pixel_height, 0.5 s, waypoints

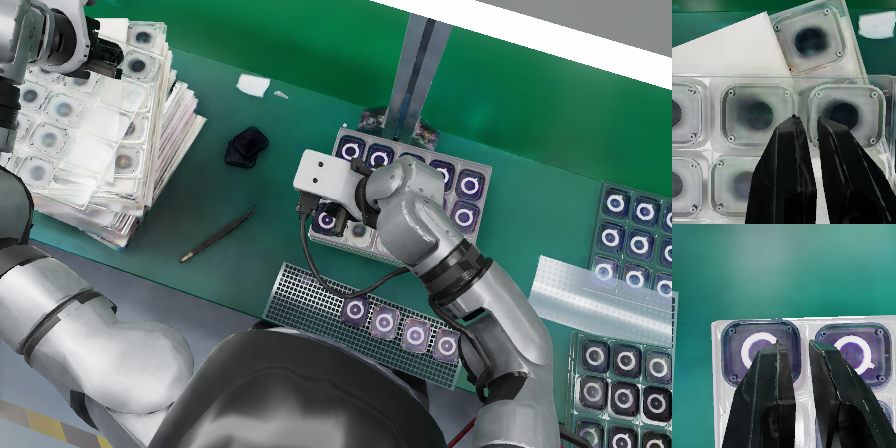R -6 656 174, -47 87 14, 29 0 96, 11. L -259 536 320, 13 91 38, 94 0 -33, 8. Camera 720, 0 98 22, 100 0 0

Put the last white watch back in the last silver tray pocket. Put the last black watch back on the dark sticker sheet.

R333207052500500499499 L118058176500501499499
